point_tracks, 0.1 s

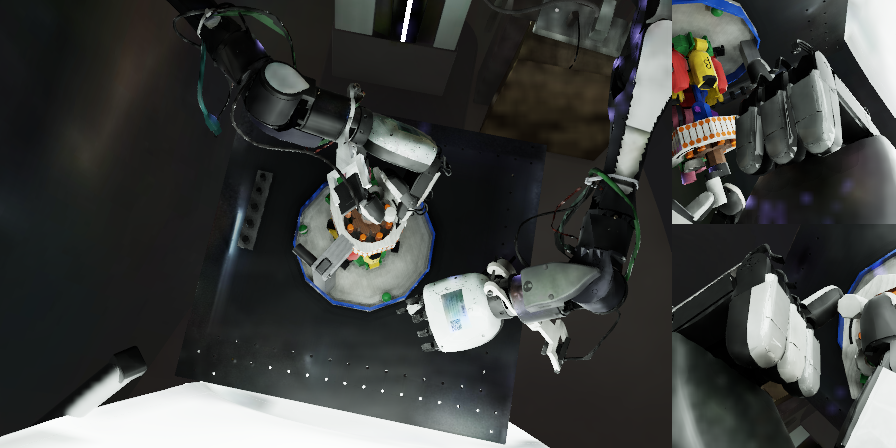R 73 -15 998, 3 70 71, -100 6 -2, 14, tips 20 91 71, 20 52 75, 16 74 8, 35 72 0, 52 73 -14. L 169 103 1039, -12 -35 93, -88 47 6, 90, tips 29 -128 71, 26 -12 75, 20 -72 11, 36 -69 -3, 50 -67 -14. Camera 1182, 0 -25 -97
0: (392.6, 143.7, 0.912)
1: (402.8, 212.1, 0.998)
2: (377.9, 213.5, 0.998)
3: (0.020, 0.091, 0.071)
4: (0.020, 0.052, 0.075)
5: (0.016, 0.074, 0.008)
6: (0.035, 0.072, 0.000)
7: (0.052, 0.073, -0.014)
10: (481.8, 339.2, 0.927)
11: (421.4, 315.2, 1.043)
12: (491.3, 279.1, 1.036)
13: (0.029, -0.128, 0.071)
14: (0.026, -0.012, 0.075)
15: (0.020, -0.072, 0.011)
16: (0.036, -0.069, -0.003)
17: (0.050, -0.067, -0.014)

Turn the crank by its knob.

0: (389.1, 148.4, 0.911)
1: (394.4, 217.1, 0.996)
2: (379.6, 217.9, 0.996)
10: (481.9, 339.2, 0.927)
11: (419.9, 316.0, 1.043)
12: (493.0, 278.2, 1.035)
13: (0.029, -0.127, 0.071)
15: (0.021, -0.072, 0.011)
